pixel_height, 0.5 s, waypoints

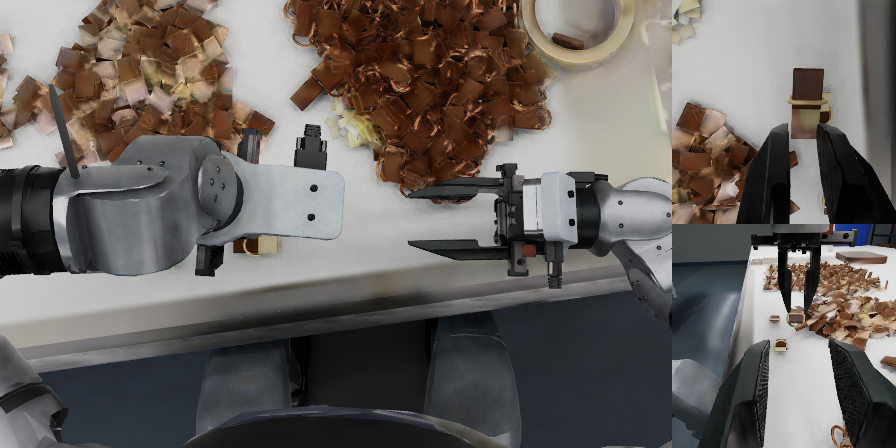R 49 625 52, -100 -3 0, 0 2 100, 32. L -81 647 58, 18 98 -2, -7 -1 -100, 14. Camera 715, -3 100 8, 100 3 0

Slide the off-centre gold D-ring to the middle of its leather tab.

R468216099500502500501 L253204052503505511486
